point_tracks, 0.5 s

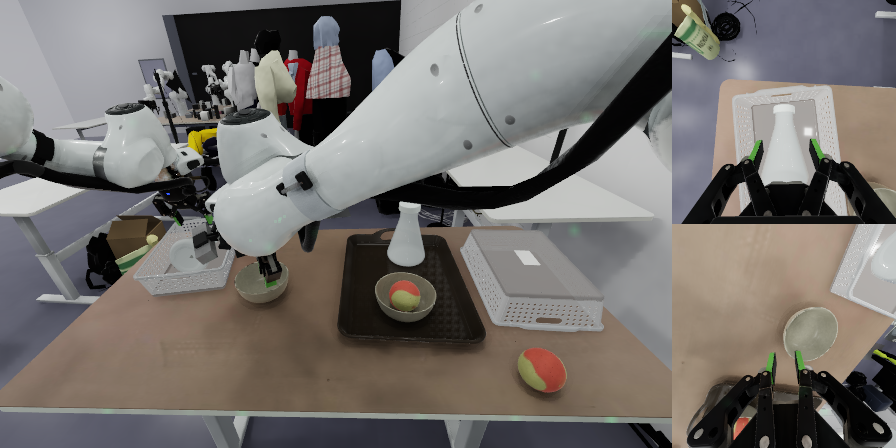R -147 108 623, -7 75 66, -46 -61 64, 34. L -403 -7 834, 3 65 76, 100 -6 2, 78. Camera 496, -5 -88 -48
0: (262.0, 234.1, 0.544)
1: (271.7, 283.7, 0.606)
2: (263.9, 265.6, 0.641)
10: (177.3, 191.0, 0.743)
11: (213.0, 220.6, 0.835)
12: (178.5, 222.7, 0.833)

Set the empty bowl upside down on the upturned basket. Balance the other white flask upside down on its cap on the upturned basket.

0: (262.9, 248.7, 0.569)
1: (272.2, 294.9, 0.632)
2: (264.6, 276.8, 0.666)
10: (183.7, 203.8, 0.777)
11: (217.4, 230.8, 0.870)
12: (184.5, 232.8, 0.869)
